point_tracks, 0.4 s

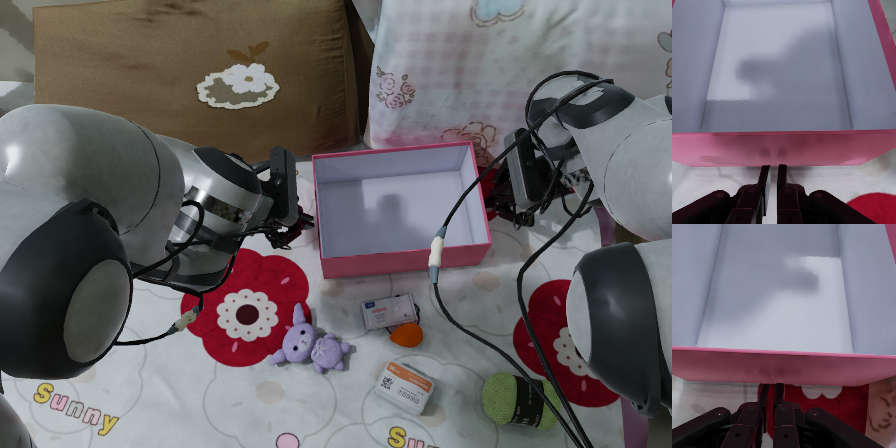R 272 -34 1048, -52 30 80, -10 -95 29, 8. L -54 -4 1042, 58 24 78, 8 94 -34, 10. Camera 990, 0 -46 -89
0: (540.9, 180.9, 0.952)
1: (488.8, 212.2, 1.044)
2: (486.1, 197.6, 1.052)
10: (259.8, 204.1, 0.949)
11: (306.2, 229.8, 1.037)
12: (305.2, 214.0, 1.047)

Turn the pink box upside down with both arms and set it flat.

0: (532.1, 181.6, 0.949)
1: (481.2, 212.5, 1.043)
2: (478.7, 197.6, 1.051)
10: (269.7, 202.1, 0.952)
11: (314.4, 227.3, 1.042)
12: (313.2, 211.6, 1.052)
